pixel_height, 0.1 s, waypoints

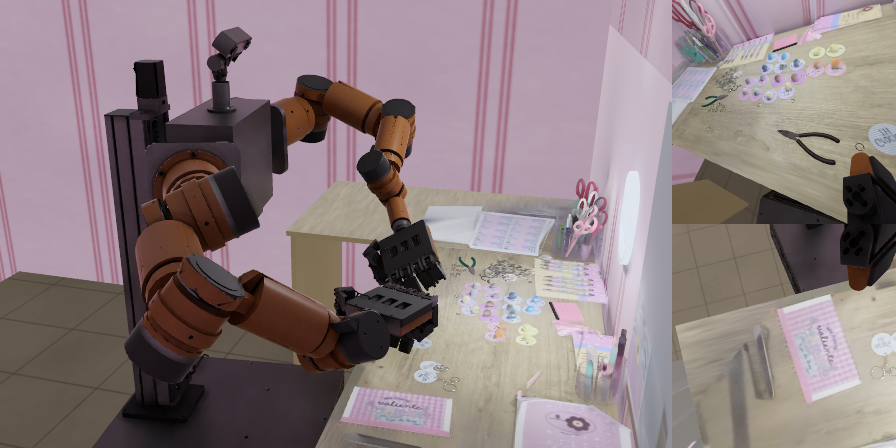R 94 730 1274, -14 97 18, -95 -9 -29, 51, tips -96 -74 149, -103 -125 153, -80 -144 150, -37 -90 43, -19 -109 34. L 191 771 1546, 30 93 23, 60 1 -80, 51, tips -97 74 149, -104 126 152, -79 143 150, -37 91 43, -18 109 35. Base. Camera 856, 0 34 94, 100 0 0

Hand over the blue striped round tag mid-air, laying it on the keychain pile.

R382345126500500500499t501500500i500499500m500500500r500500500l500500500 L415307079502500502499t500501499i500500500m499501500r500500500l500500500 B500500500
